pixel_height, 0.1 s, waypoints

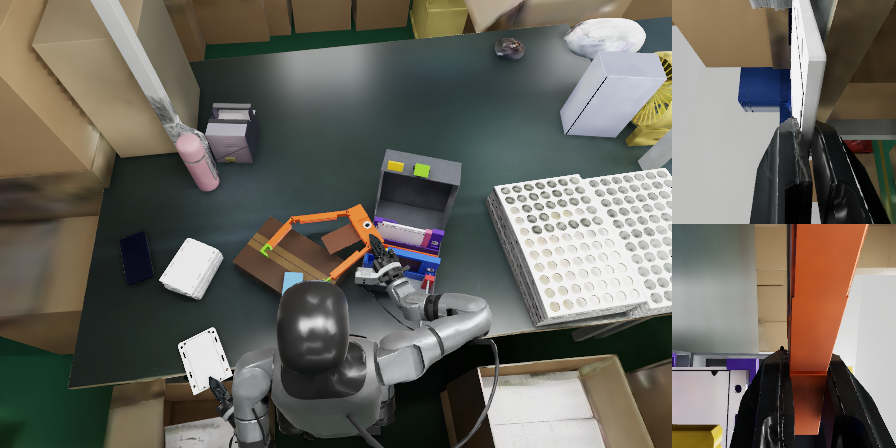R 71 951 467, -42 0 91, 0 -100 0, 14. L -347 1114 141, -67 0 74, 0 100 0, 6. Camera 1120, -2 88 47, 100 2 0

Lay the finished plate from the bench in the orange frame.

R372239169500500500486 L211379031501500500494
